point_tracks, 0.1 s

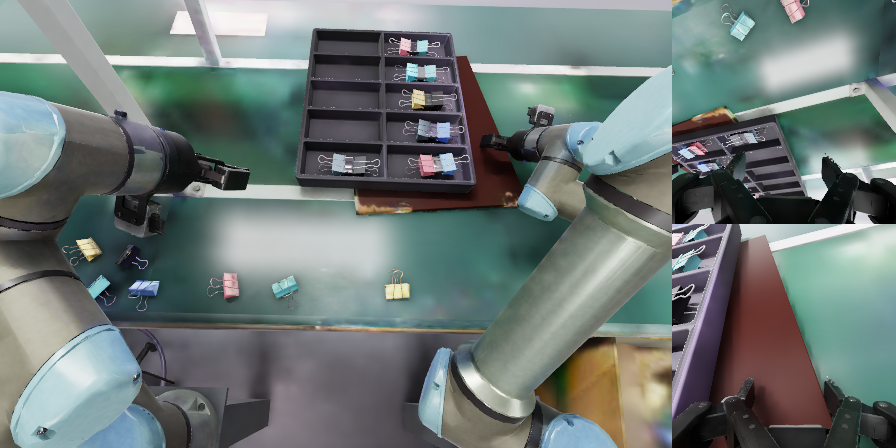R 437 -213 924, -10 -21 97, 97 19 15, 73. L -181 -89 529, 20 -11 97, -93 -33 15, 80. Camera 748, 1 -44 -90
0: (523.6, 145.5, 0.808)
1: (479.9, 142.5, 0.918)
2: (510.5, 150.1, 0.931)
10: (168.7, 162.5, 0.412)
11: (193.5, 158.2, 0.537)
12: (249.2, 177.4, 0.521)

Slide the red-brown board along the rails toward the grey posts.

0: (520.1, 143.7, 0.805)
1: (476.7, 140.5, 0.915)
2: (507.5, 148.1, 0.929)
10: (168.6, 162.7, 0.412)
11: (193.2, 158.2, 0.537)
12: (249.3, 177.6, 0.521)
